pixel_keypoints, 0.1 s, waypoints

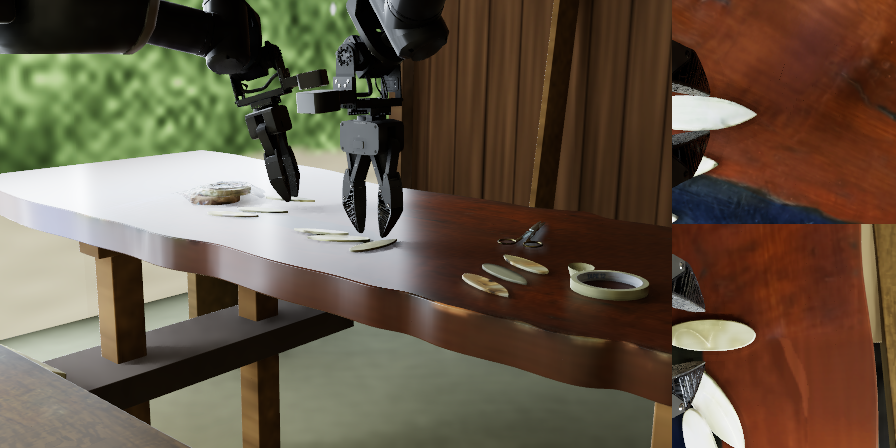R 54 7 1214, 1 98 21, -69 -14 71, 43. L -85 -55 1507, 27 96 11, -31 20 -93, 29. Camera 300, 0 -98 -22

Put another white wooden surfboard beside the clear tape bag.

R536394499551517498519507500 L436366500451461502459455499
